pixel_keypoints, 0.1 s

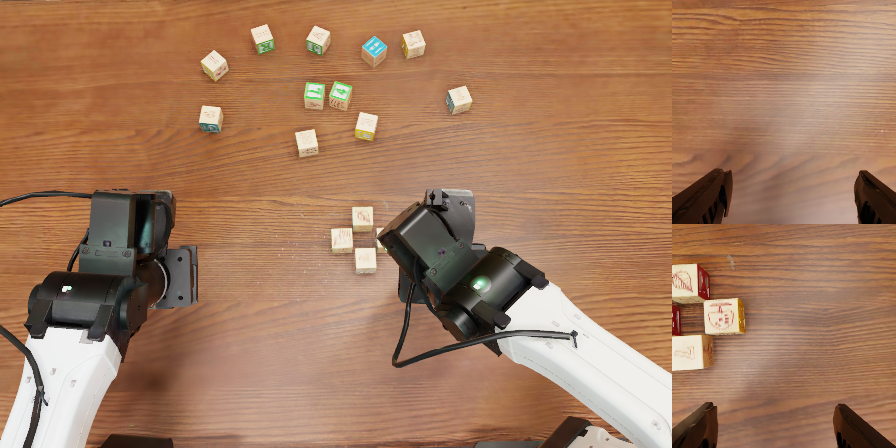R 124 49 819, 1 -12 99, 100 4 0, 56. L -211 53 796, -1 -7 100, 100 -3 1, 55. Camera 909, 0 -33 -94

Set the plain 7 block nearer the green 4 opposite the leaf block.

R679584482620558485683555486 L303587500364562500299565500
